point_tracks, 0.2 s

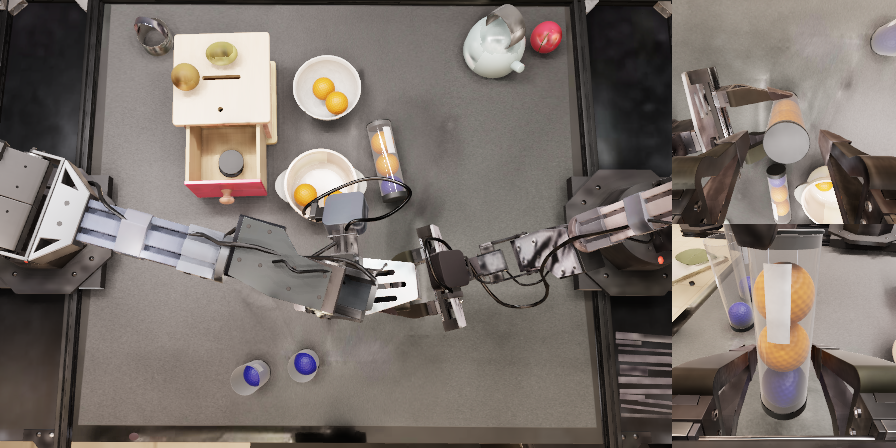R 69 104 846, -90 29 31, -24 -95 20, 41. L 48 95 760, 27 13 95, -96 13 26, 61. Camera 943, 0 -18 -98
0: (461.2, 273.0, 0.808)
1: (387.7, 315.0, 0.840)
2: (377.1, 274.6, 0.852)
10: (349.8, 294.7, 0.646)
11: (343.2, 298.8, 0.770)
12: (402.4, 293.0, 0.750)

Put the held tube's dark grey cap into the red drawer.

0: (461.2, 272.9, 0.808)
1: (384.1, 301.3, 0.844)
2: (380.6, 288.1, 0.848)
10: (349.0, 292.6, 0.650)
11: (341.5, 296.9, 0.775)
12: (400.6, 290.6, 0.755)
